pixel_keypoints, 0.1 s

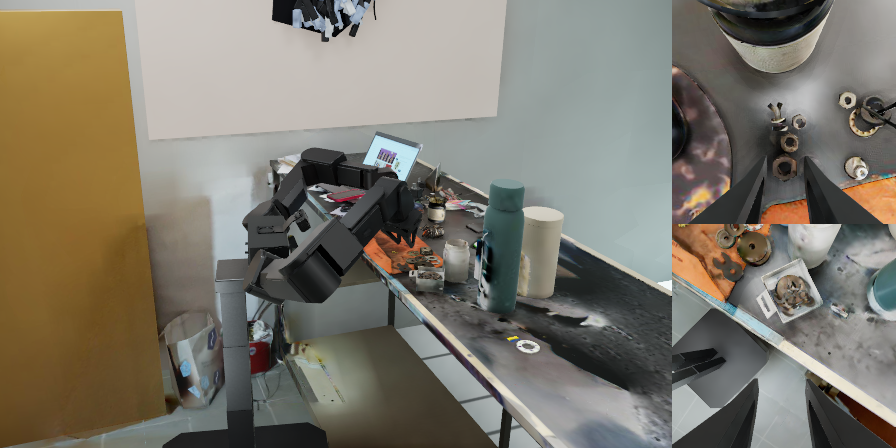R 176 45 1604, 26 73 63, 79 21 -57, 36. L 254 -19 2209, 44 82 37, 14 34 -93, 29. Base. Camera 756, 0 -94 -34

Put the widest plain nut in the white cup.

R559474500560522499577529501 L558449500574496498570488502 B500500500
